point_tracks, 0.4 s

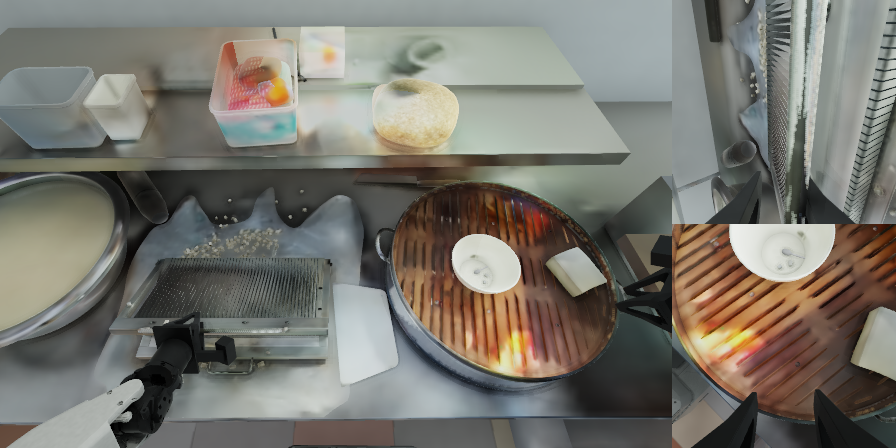R 497 127 562, -36 20 91, 72 -57 40, 35. L -286 199 680, 1 -34 94, 2 94 34, 22. Base. Camera 849, 0 -57 -82
0: (731.5, 300.0, 0.453)
1: (623.2, 310.1, 0.551)
2: (635.0, 288.6, 0.573)
10: (167.8, 364.0, 0.567)
11: (197.8, 329.5, 0.687)
12: (194.5, 312.2, 0.673)
base: (0.000, 0.000, 0.000)

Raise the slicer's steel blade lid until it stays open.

0: (731.5, 299.8, 0.453)
1: (623.1, 310.2, 0.551)
2: (634.9, 288.5, 0.573)
10: (163.1, 316.7, 0.549)
11: (195.1, 297.6, 0.671)
12: (193.2, 278.6, 0.662)
